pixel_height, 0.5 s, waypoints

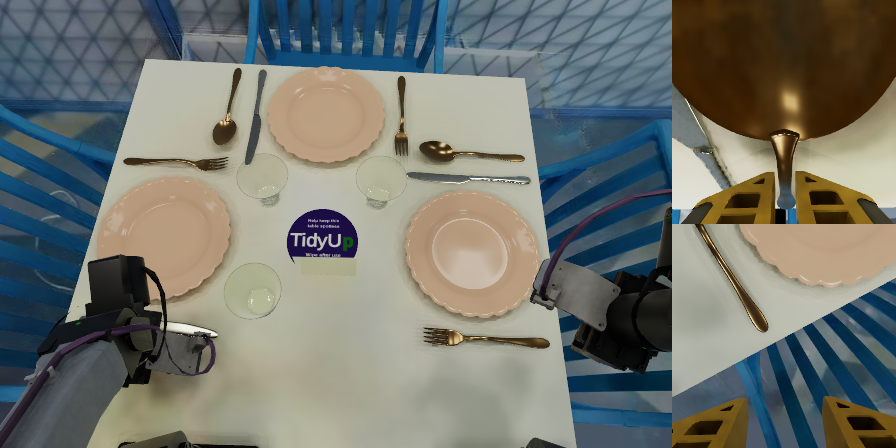R 316 537 91, 6 98 16, 48 -17 86, 34. L -313 675 71, -41 91 3, -7 1 -100, 6. Camera 698, 0 92 38, 100 0 0

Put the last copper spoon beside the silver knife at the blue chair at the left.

R615332161500518500499 L130360037494498498515
